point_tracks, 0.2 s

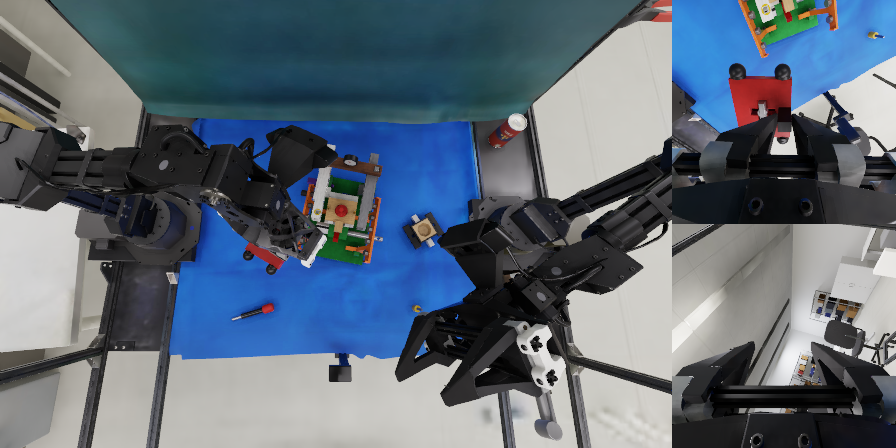R 87 151 273, -85 32 -42, -37 21 90, 64. L -81 25 452, 9 32 94, 86 45 -24, 15. Camera 801, 2 -21 -98
0: (501.5, 322.5, 0.324)
1: (460.0, 395.5, 0.235)
2: (401.2, 369.9, 0.311)
10: (258.9, 212.7, 0.339)
11: (294.1, 245.0, 0.448)
12: (276.3, 234.8, 0.457)

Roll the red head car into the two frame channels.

0: (529.7, 298.6, 0.321)
1: (489.9, 390.0, 0.248)
2: (422.6, 332.8, 0.321)
10: (275.3, 221.6, 0.356)
11: (299.7, 248.1, 0.468)
12: (291.0, 240.7, 0.473)
